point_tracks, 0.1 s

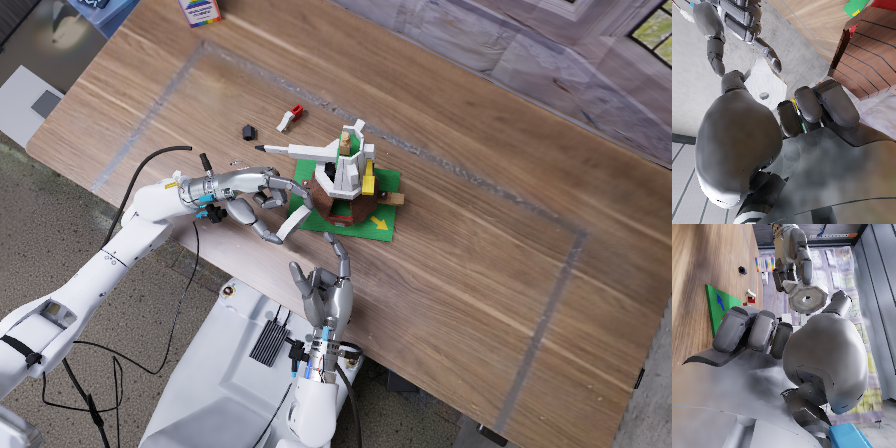R -52 53 754, -57 -81 -16, -53 51 -67, 84, tips -49 -120 238, -48 -221 239, -13 -152 139, 9 -147 136, 26 -157 126. L -78 -2 758, 74 67 -5, 67 -74 -2, 67, tips -43 121 242, -44 202 241, -12 143 142, 9 141 144, 23 151 131. Camera 956, 0 -23 -97
0: (345.1, 306.8, 0.773)
1: (322.9, 238.5, 0.789)
2: (288.7, 271.4, 0.719)
3: (-0.049, -0.120, 0.238)
4: (-0.048, -0.221, 0.239)
5: (-0.013, -0.152, 0.139)
6: (0.009, -0.147, 0.136)
7: (0.026, -0.157, 0.126)
10: (242.7, 178.4, 0.765)
11: (308.4, 204.8, 0.757)
12: (275.6, 241.4, 0.759)
13: (-0.043, 0.121, 0.242)
14: (-0.044, 0.202, 0.241)
15: (-0.012, 0.143, 0.142)
16: (0.009, 0.141, 0.144)
17: (0.023, 0.151, 0.131)

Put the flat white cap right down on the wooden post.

0: (355.0, 315.2, 0.749)
1: (329.6, 246.2, 0.771)
2: (294.4, 279.3, 0.707)
3: (-0.048, -0.122, 0.238)
10: (233.3, 175.0, 0.724)
11: (294.5, 213.2, 0.728)
12: (277.0, 232.3, 0.729)
15: (-0.012, 0.144, 0.142)
